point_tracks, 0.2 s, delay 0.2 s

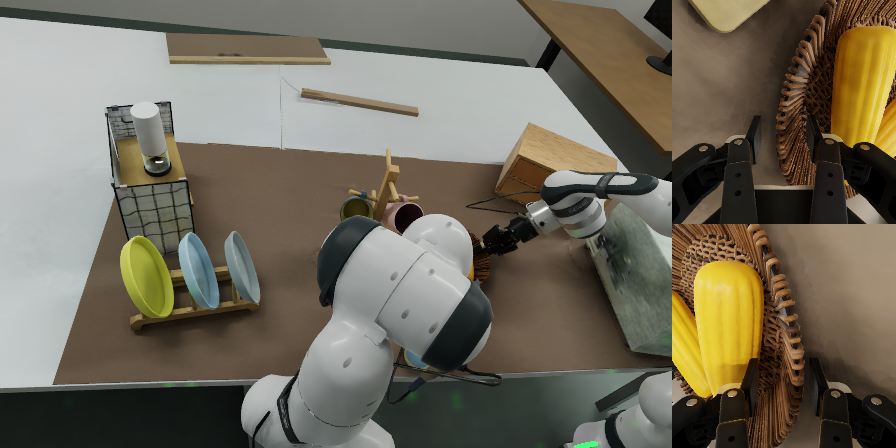R 417 83 1298, -76 52 39, 62 39 68, 41. L 227 149 1192, 11 32 94, 60 -78 19, 42. Camera 966, 18 -65 -74
0: (518.3, 231.1, 1.252)
1: (476.0, 248.9, 1.277)
2: (484.4, 256.1, 1.319)
10: (424.9, 269.8, 1.079)
11: (428.2, 270.8, 1.198)
12: (415.1, 289.4, 1.186)

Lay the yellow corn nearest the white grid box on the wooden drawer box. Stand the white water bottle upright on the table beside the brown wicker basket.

0: (525.4, 226.9, 1.242)
1: (482.6, 245.0, 1.268)
2: (490.9, 252.5, 1.310)
10: (425.9, 267.5, 1.060)
11: (429.1, 268.8, 1.179)
12: (415.8, 287.7, 1.167)
